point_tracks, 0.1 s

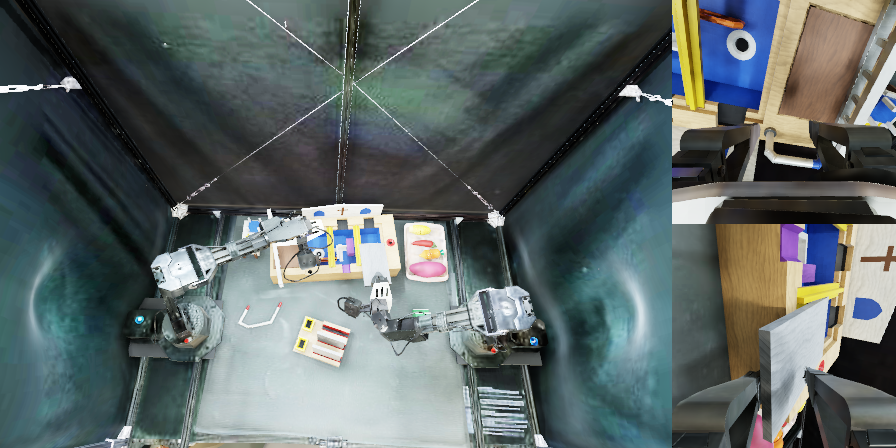R 136 177 1188, -6 -54 84, -4 -84 -54, 29. L -125 33 1200, -13 16 98, -95 27 -17, 45. Camera 1249, 3 -43 -90
0: (384.7, 306.0, 1.087)
1: (378.0, 284.6, 1.201)
2: (378.4, 273.1, 1.174)
10: (298.9, 228.6, 1.083)
11: (287.9, 236.8, 1.194)
12: (307.3, 231.3, 1.206)

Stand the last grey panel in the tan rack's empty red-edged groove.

0: (384.6, 302.9, 1.066)
1: (377.4, 280.6, 1.178)
2: (377.9, 270.1, 1.154)
10: (298.9, 228.6, 1.083)
11: (287.9, 236.8, 1.194)
12: (307.4, 231.2, 1.206)
